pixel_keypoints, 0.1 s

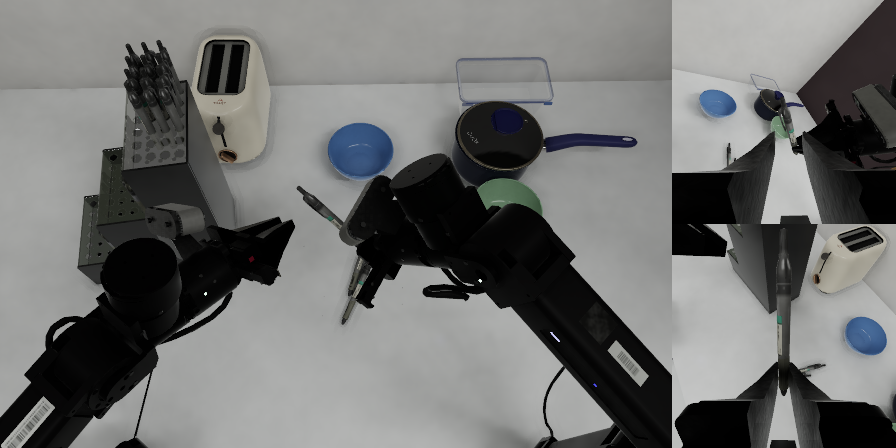R 30 20 677, -55 1 84, 49 -80 33, 10. L -65 4 616, 69 -51 51, 65 12 -75, 25. Camera 902, -1 -44 -90

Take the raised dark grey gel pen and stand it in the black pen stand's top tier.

R588523492518525492526507488 L368592505462507500439501506
